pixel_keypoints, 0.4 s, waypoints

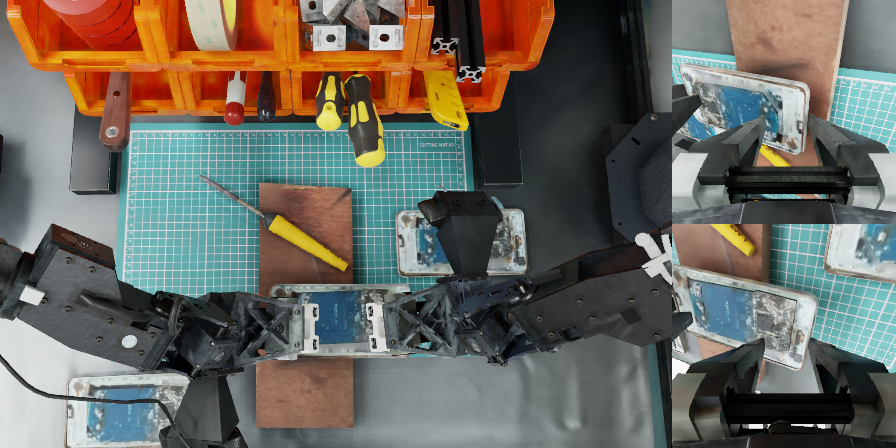R 74 111 618, -41 19 89, 91 -2 42, 40. L -63 114 614, 38 16 91, -92 8 37, 40. Camera 689, 3 -18 -98

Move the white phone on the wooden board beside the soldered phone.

R699635503595646498641640503 L453647491482650490528650490
